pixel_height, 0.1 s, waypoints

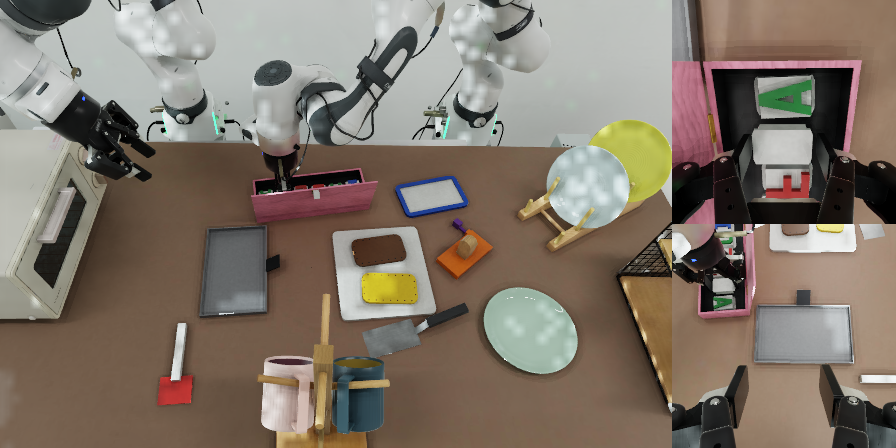R -312 594 559, 54 84 6, 10 0 -100, 54. L -103 868 724, -1 100 0, -17 0 99, 62. Camera 894, 2 81 59, 100 -3 0

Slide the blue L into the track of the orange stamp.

R146164300500500501501 L285194028500500500501
